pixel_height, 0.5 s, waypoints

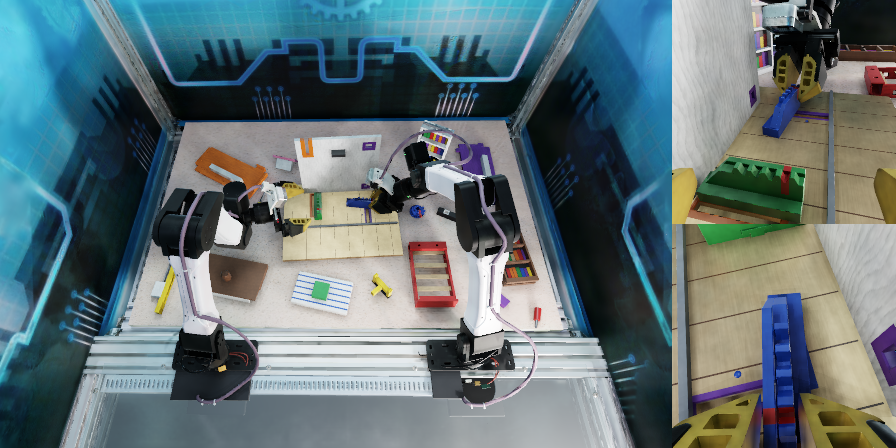R 87 904 567, -73 68 8, 16 6 98, 16. L -108 860 531, 96 10 25, 25 0 -97, 91. Camera 942, -2 88 48, 100 2 0

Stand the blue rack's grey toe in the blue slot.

R372203044505521498499 L303206082500500500501
